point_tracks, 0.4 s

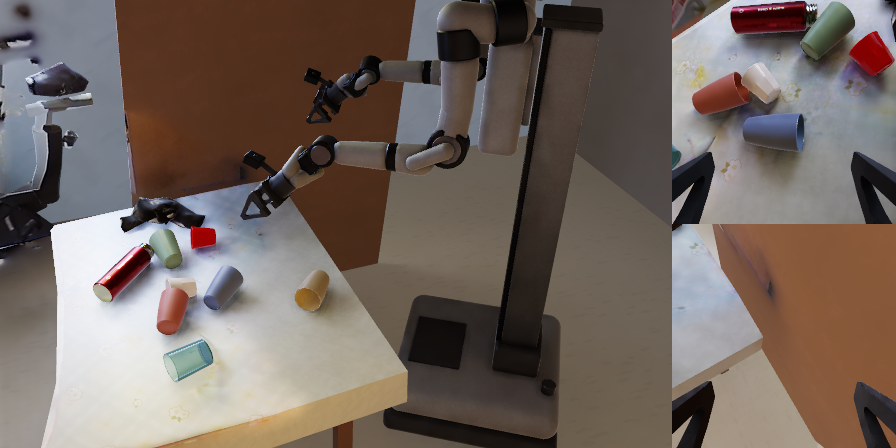R -67 -339 2285, -68 39 62, 20 -71 67, 89. L -203 -38 1851, -72 52 45, 28 -38 88, 89. Base. Camera 1267, 0 -83 -56
0: (340.9, 91.0, 2.211)
1: (309.4, 122.4, 2.248)
2: (317.5, 100.1, 2.322)
10: (286.6, 181.2, 1.797)
11: (260.7, 200.3, 1.899)
12: (243.9, 216.7, 1.803)
base: (0.000, 0.000, 0.000)

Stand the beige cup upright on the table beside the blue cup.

base: (0.018, 0.009, -0.032)
